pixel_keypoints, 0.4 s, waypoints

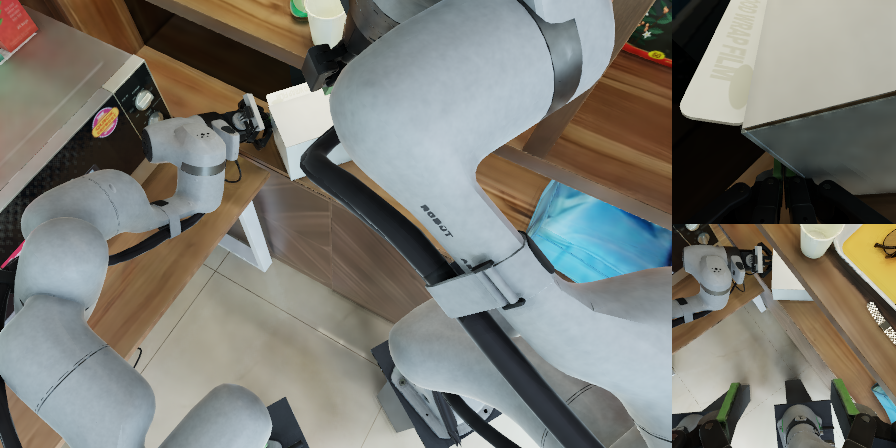R 25 -179 566, -17 3 98, 90 -40 17, 74. L -153 -262 1211, 69 -30 66, 38 92 2, 0. Camera 1037, 0 -43 -90

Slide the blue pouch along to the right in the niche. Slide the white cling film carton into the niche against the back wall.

R550209499483297498558254501 L410369493451362490448351490
